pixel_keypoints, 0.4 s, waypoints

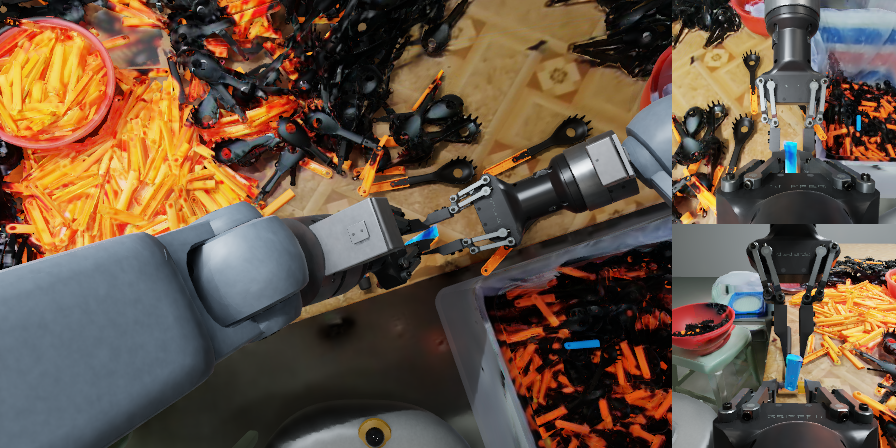R 110 22 641, -83 37 42, -33 -93 16, 30. L 109 13 604, 60 -8 79, 33 93 -16, 13. Camera 736, 0 -17 -99

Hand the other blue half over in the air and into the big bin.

R674473501585537504580516496 L536533500593527502587505498
